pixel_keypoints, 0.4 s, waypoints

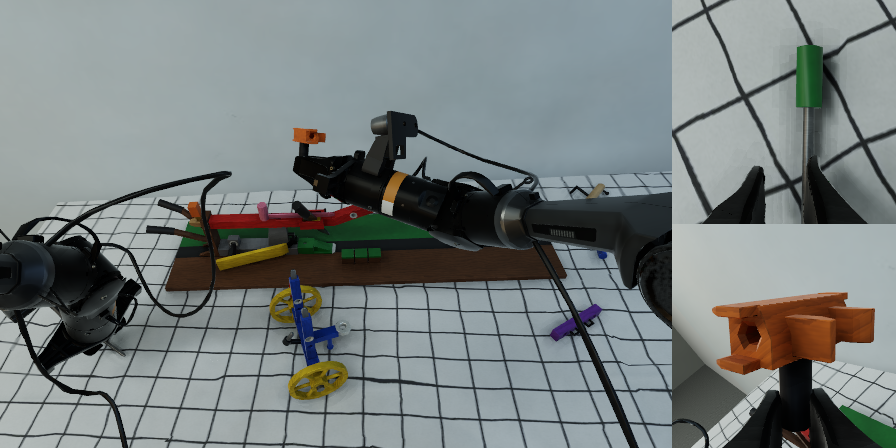R -43 -80 571, -86 -33 40, 47 -16 87, 12. L -344 164 608, -37 51 78, 50 -60 63, 16. Camera 550, -5 -72 -70

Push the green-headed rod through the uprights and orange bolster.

R548450500464412507472410493 L199563531249620522220657511
